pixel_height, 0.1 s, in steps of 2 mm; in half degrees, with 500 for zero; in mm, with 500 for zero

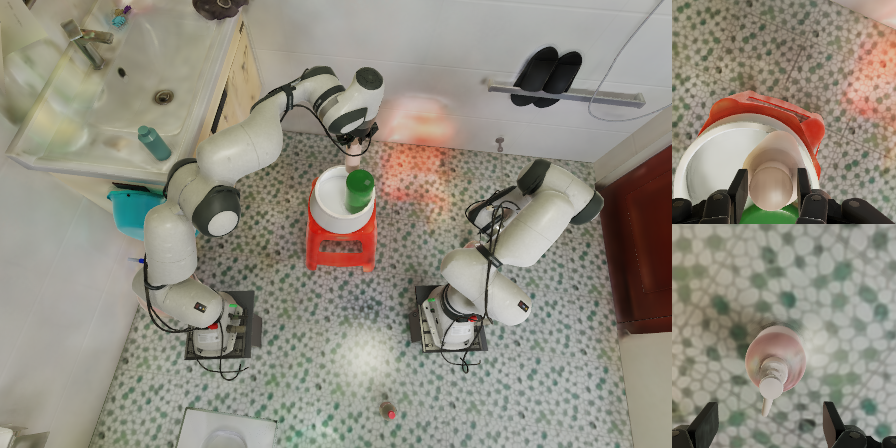R 680 1520 521, -1 100 0, 46 0 -89, 77. L 58 990 689, -6 99 16, 95 1 30, 39. Camera 1727, 0 93 37, 100 0 0

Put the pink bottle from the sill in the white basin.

R482243088500500499501 L353147367500500500461
